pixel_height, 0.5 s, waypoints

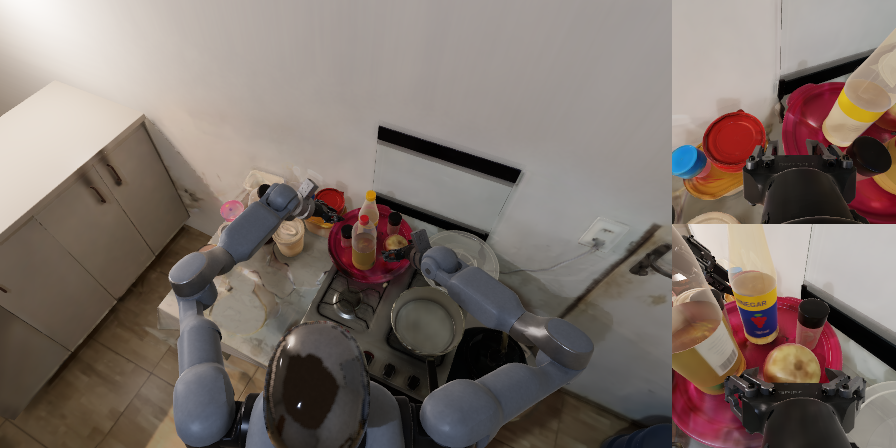R 174 1204 740, -29 71 64, 91 0 41, 102. L -14 1177 854, 57 74 36, 59 -7 -80, 43. Camera 1422, -2 82 57, 100 2 0

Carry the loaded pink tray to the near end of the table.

R401249260500496497499 L339215244500500500499
